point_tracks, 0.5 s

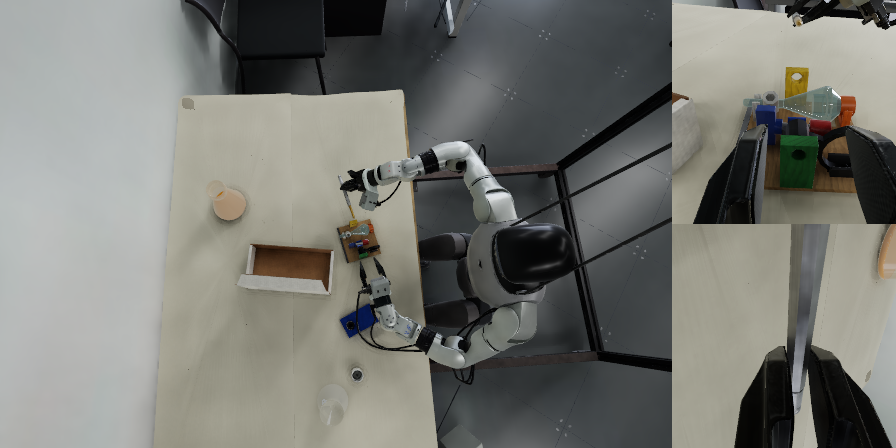R 26 -110 1130, -76 22 61, -65 -12 -75, 10. L 95 115 1077, -28 -90 35, 96 -28 6, 38. Camera 1143, 0 -25 -97
0: (376.6, 176.9, 1.056)
1: (347.4, 189.3, 1.141)
2: (341.4, 187.4, 1.119)
10: (381.4, 302.8, 1.035)
11: (377.7, 260.5, 1.078)
12: (359.0, 266.0, 1.075)

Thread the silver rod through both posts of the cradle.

0: (374.9, 175.0, 1.086)
1: (344.7, 184.0, 1.167)
2: (340.9, 183.1, 1.151)
10: (381.5, 302.8, 1.035)
11: (377.8, 260.4, 1.078)
12: (358.9, 266.0, 1.075)
